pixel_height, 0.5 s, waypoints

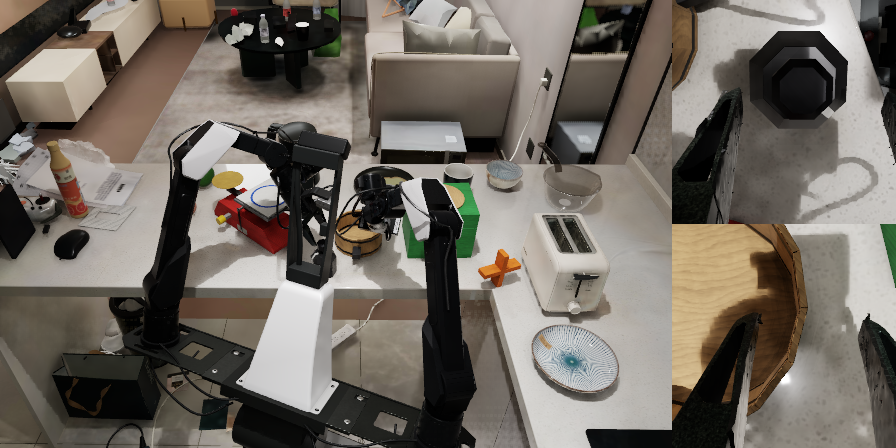R 116 925 1110, 17 78 61, 96 2 -28, 44. L -48 879 1029, 45 87 -20, -42 0 -91, 60. Camera 1003, -1 63 77, 100 1 0

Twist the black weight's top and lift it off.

R393235098499524531501 L324245095500501500499
